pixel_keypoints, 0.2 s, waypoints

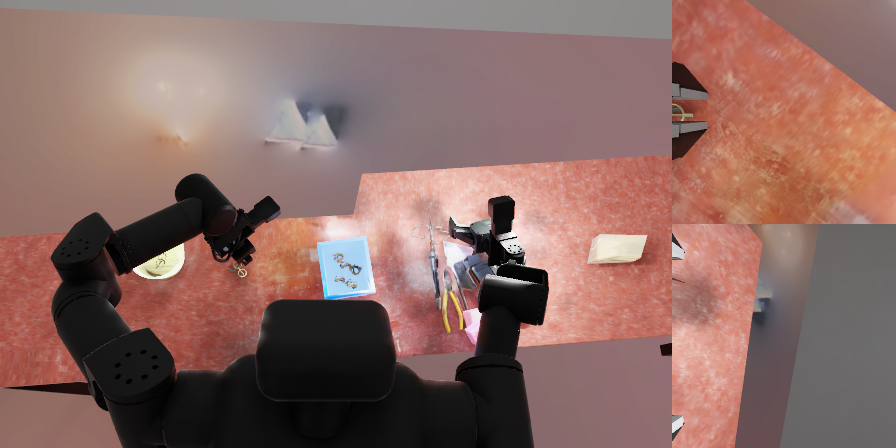R 324 -29 1213, -18 -55 81, 97 -22 7, 107. L -236 81 1285, -1 35 94, 67 70 -25, 18. Camera 1259, 1 -35 -94

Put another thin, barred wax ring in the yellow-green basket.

L400528504412557505405544503
